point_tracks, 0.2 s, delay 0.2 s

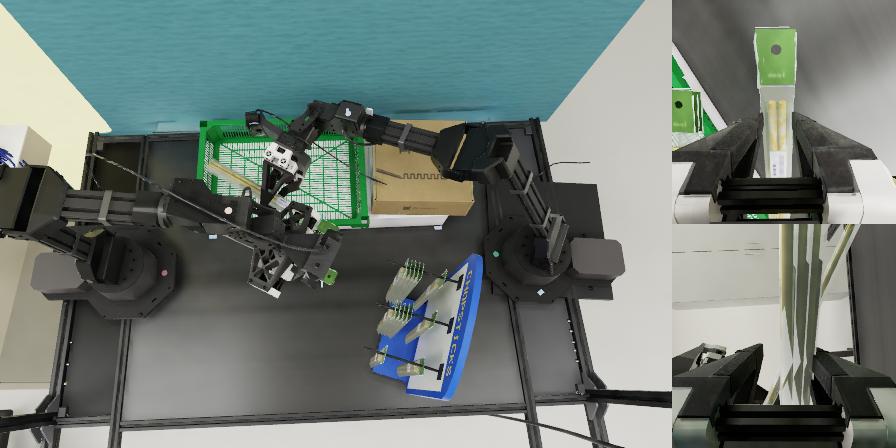R -132 -41 860, -48 86 -16, 7 22 97, 30. L -56 70 797, 35 41 84, -45 86 -23, 21. Camera 1032, 0 -33 -95
0: (297.8, 149.4, 0.880)
1: (263.4, 198.8, 0.836)
2: (269.2, 205.9, 0.885)
10: (272.0, 237.9, 0.696)
11: (298.7, 274.7, 0.792)
12: (309.6, 254.0, 0.802)

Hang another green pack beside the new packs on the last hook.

0: (297.8, 149.3, 0.879)
1: (264.0, 199.5, 0.841)
2: (268.7, 205.1, 0.879)
10: (260.3, 258.8, 0.697)
11: (308.9, 292.5, 0.772)
12: (313.8, 281.7, 0.777)
